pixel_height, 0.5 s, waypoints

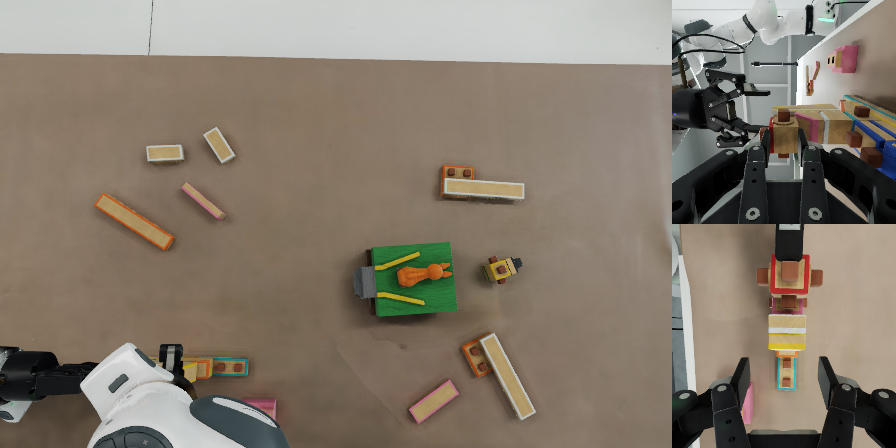R -233 691 -146, -26 97 -2, 1 3 100, 59. L -332 723 -142, 100 -1 -4, 1 100 0, 31. Camera 864, 2 99 15, 100 -2 0

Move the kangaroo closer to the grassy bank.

R166383164503502499499 L117380143501499501469
